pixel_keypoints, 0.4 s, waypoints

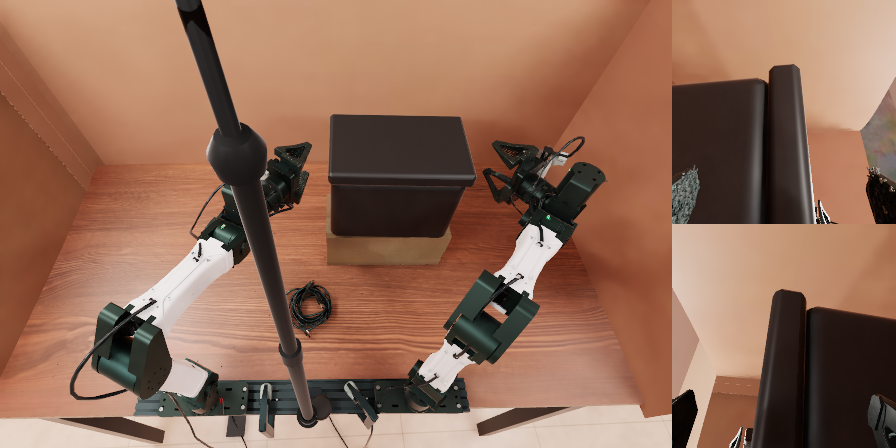R 344 -140 834, -58 -66 47, 12 51 85, 91. L -68 -135 829, 58 -65 49, 12 -53 -84, 91. Camera 1002, 1 -56 -83

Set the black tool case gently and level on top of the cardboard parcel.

done
